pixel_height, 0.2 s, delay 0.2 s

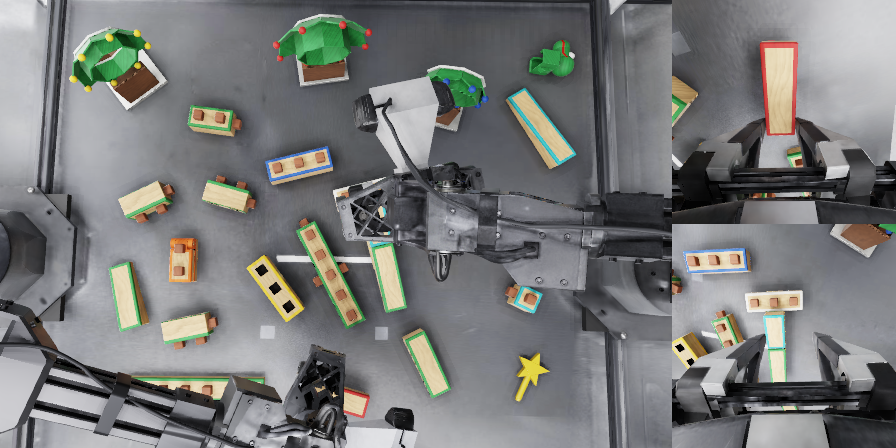R 80 570 87, -5 97 22, 97 0 24, 51. L -26 674 -175, -4 100 1, -28 0 -96, 31. Camera 712, 1 100 9, 100 -1 0

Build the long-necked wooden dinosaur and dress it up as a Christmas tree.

R397195142500500500501 L295395072498534497469
